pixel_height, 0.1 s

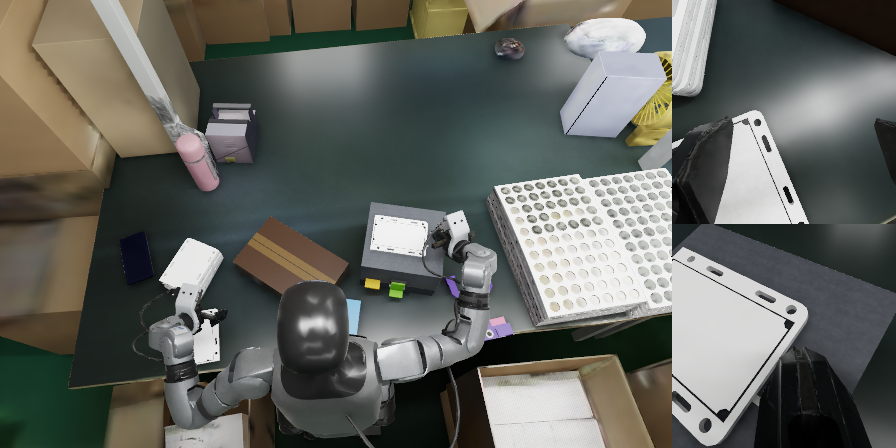R 237 953 482, -42 57 70, 90 14 42, 0. L -347 1021 303, 28 78 56, 96 -18 -24, 80. Camera 1120, -2 88 47, 100 2 0

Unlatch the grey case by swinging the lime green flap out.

R435231175503499499500 L208311088492500502500
